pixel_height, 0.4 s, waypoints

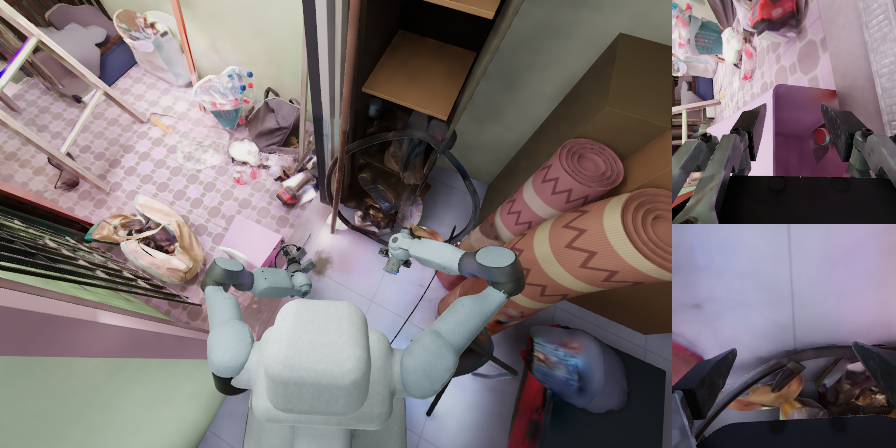R 252 1321 414, 6 99 14, -89 -1 46, 101. L -257 1393 518, -36 51 79, 40 84 -36, 50. Camera 1499, 0 91 41, 100 1 0

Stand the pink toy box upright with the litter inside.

R393261177500500500500 L281247111511505518501
